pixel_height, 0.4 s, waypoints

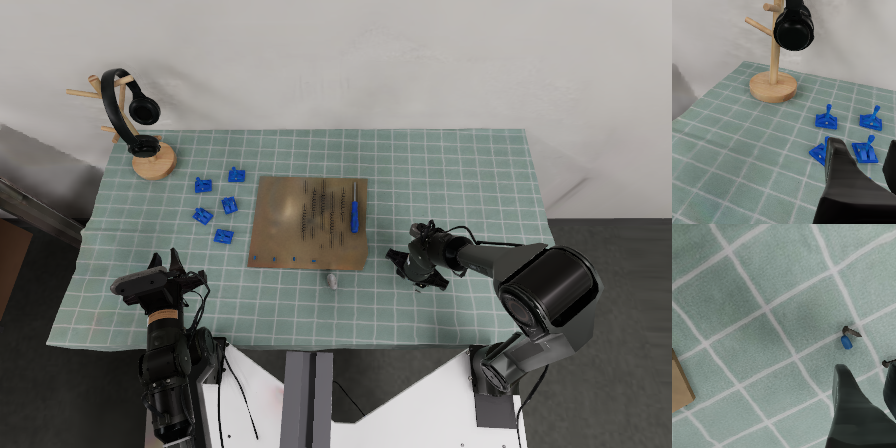R 177 866 222, 0 100 0, 85 -1 -53, 21. L -333 704 219, -28 31 91, 96 2 29, 26. Camera 910, 0 92 38, 100 0 0

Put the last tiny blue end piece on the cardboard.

R409281011500500500501 L166257206500500500499
